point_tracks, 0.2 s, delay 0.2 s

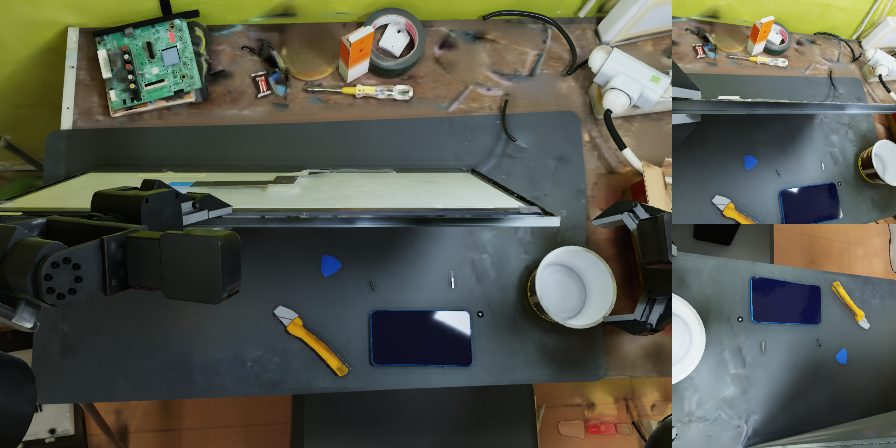R 308 58 700, -54 20 82, 0 -97 24, 107. L -119 -5 567, 43 -16 89, 0 98 18, 11. Camera 867, 2 -23 -97
0: (697.9, 257.3, 0.602)
1: (598.9, 326.4, 0.685)
2: (587.8, 221.5, 0.715)
10: (118.0, 242.7, 0.460)
11: (213.2, 234.7, 0.569)
12: (212.0, 203.3, 0.564)

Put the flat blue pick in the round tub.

10: (113.7, 105.8, 0.448)
11: (211.4, 141.8, 0.556)
12: (211.5, 120.8, 0.557)
